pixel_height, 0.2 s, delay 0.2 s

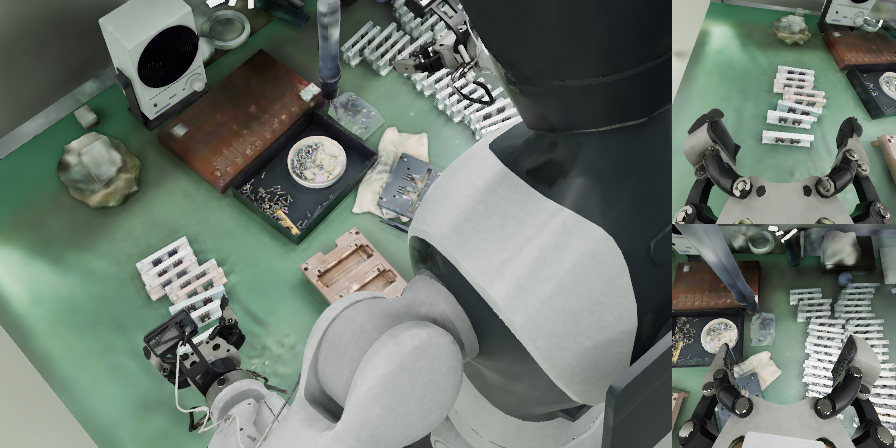R 137 1069 936, -60 58 56, 68 -1 73, 120. L -222 1160 473, -52 34 78, 79 -16 60, 120. Camera 1266, 0 87 49, 100 0 0

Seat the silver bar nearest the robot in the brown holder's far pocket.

L200333080503498504500
